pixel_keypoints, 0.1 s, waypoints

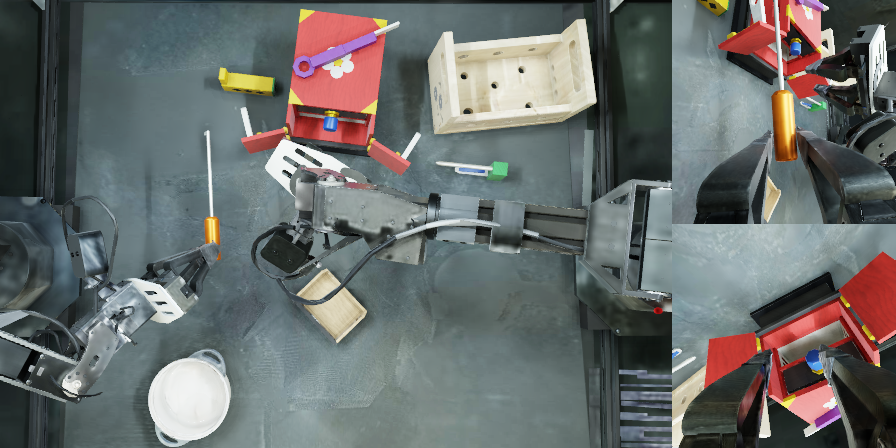R -9 -70 806, -2 -23 97, -84 -53 -15, 33. L -158 33 756, 58 -63 51, 59 -9 -80, 17. Camera 952, 2 -7 -100

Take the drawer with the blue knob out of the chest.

R491407513513395508472374512 L300645499376540509369542491
